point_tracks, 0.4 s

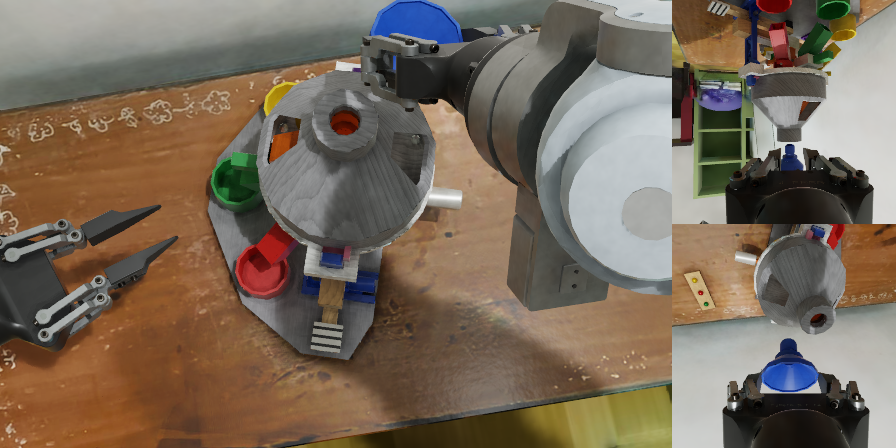R 57 -130 572, -23 -38 90, -97 12 -20, 66. L -138 3 618, 86 -46 23, -51 -84 20, 27. Camera 864, -2 -23 -97
0: (482.4, 76.5, 0.464)
1: (473.1, 35.9, 0.580)
2: (357.6, 44.9, 0.563)
10: (7.0, 304.6, 0.590)
11: (141.7, 202.8, 0.623)
12: (170.2, 254.3, 0.613)

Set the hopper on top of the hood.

0: (432.8, 115.8, 0.449)
1: (405.3, 55.5, 0.557)
2: (343.2, 74.4, 0.553)
10: (6.9, 304.5, 0.590)
11: (141.4, 202.3, 0.623)
12: (170.4, 254.8, 0.613)
